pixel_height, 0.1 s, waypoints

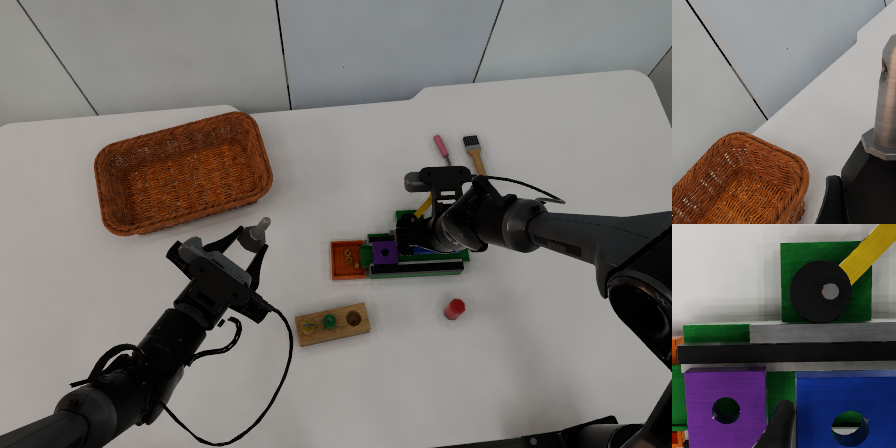R 159 771 290, -2 98 20, 100 1 5, 84. L -119 642 236, 41 33 85, 79 33 -52, 33. Camera 846, 0 92 38, 100 0 0

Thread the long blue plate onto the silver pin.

R383217171503490520459 L248244205500500500467
